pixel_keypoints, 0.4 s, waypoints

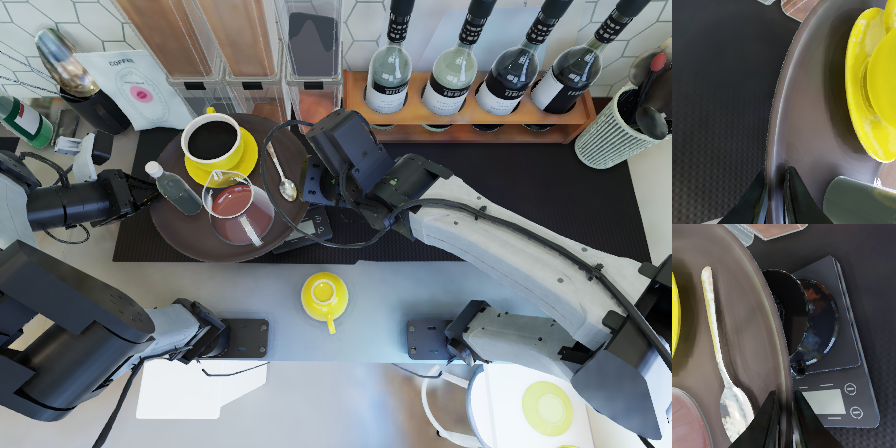R -43 -72 594, -50 -14 85, 85 11 52, 10. L -307 -54 591, 51 -22 83, 80 -23 -55, 10. Camera 693, -1 -33 -95

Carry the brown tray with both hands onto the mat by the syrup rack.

R621452494562439500570443492 L352449517416438521408442511
